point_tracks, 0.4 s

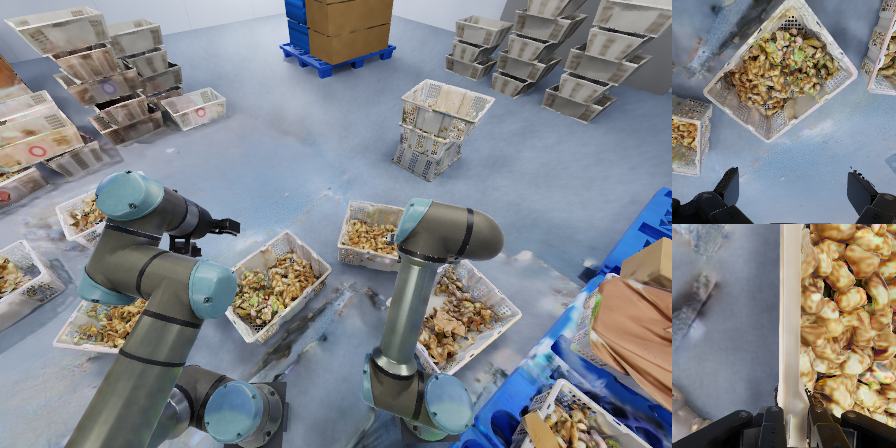R 315 173 1243, 0 62 78, 22 -76 61, 15. L -314 22 674, -2 21 98, -100 1 -3, 88. Camera 1238, -1 -63 -78
0: (405.4, 245.7, 1.149)
1: (400.0, 262.3, 1.232)
2: (400.5, 256.3, 1.253)
10: (194.5, 222.6, 0.556)
11: (197.6, 232.5, 0.672)
12: (238.5, 232.0, 0.675)

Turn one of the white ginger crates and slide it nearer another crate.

0: (408.0, 245.2, 1.152)
1: (402.6, 260.7, 1.239)
2: (402.8, 257.3, 1.251)
